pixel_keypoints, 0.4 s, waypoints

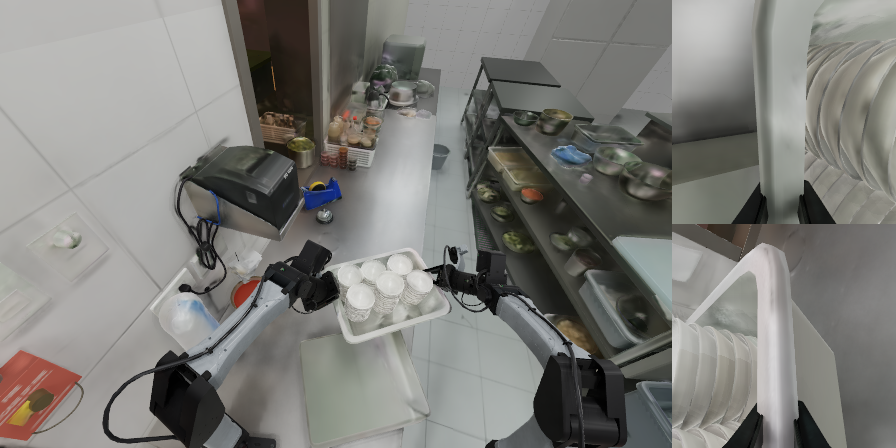R 275 153 823, -72 -9 68, 60 42 69, 14. L -8 203 750, 44 39 81, 82 -53 -19, 15. Camera 892, 2 -70 -71

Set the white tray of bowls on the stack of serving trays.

R629676336582645368585646358 L442682360475680381468685378
